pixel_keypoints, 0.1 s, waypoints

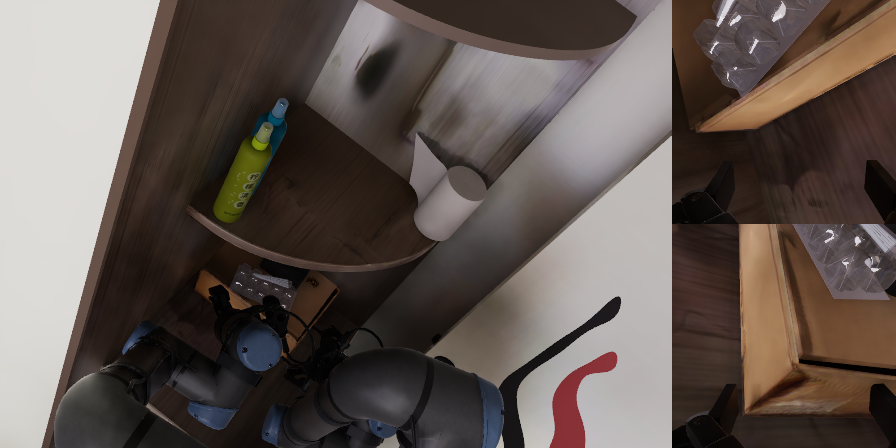R -83 261 1608, -60 -35 72, 69 -69 23, 88. L -242 194 1521, -37 -5 93, 25 96 15, 87. Camera 1415, 38 -55 -74

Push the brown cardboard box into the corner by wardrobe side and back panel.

R491714501443700502475650501 L397658496390680497376604496
